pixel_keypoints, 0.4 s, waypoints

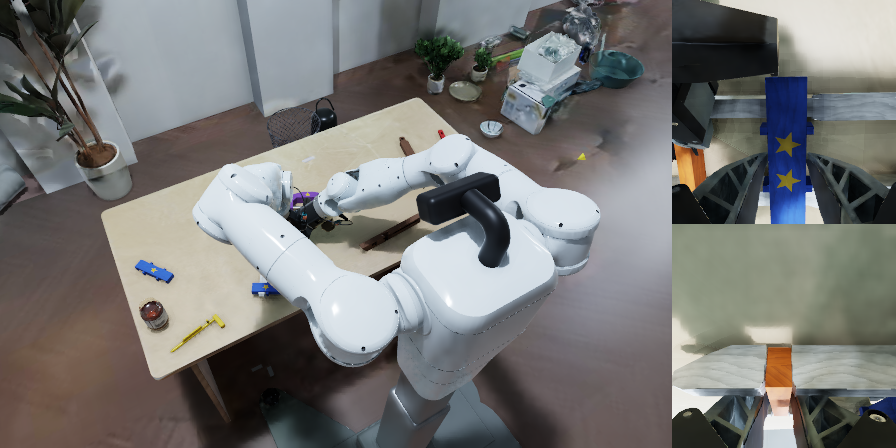R -150 20 1363, -71 43 56, -1 78 -62, 12. L -155 70 1297, 0 63 78, 0 78 -63, 27. Camera 1099, 0 -62 -78

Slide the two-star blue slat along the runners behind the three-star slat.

R477483500450506497449514503 L441499504444544510445534497
